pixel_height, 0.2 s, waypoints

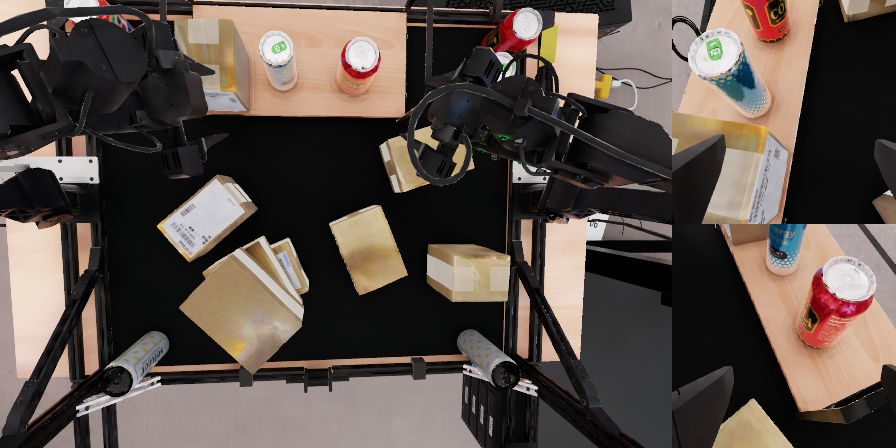R 159 538 128, -59 72 37, 38 -15 91, 80. L -135 525 128, 60 77 22, 16 15 -98, 80. Camera 751, 7 99 -8, 100 -7 0

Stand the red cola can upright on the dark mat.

R400083206486502479500 L235074220491503520500
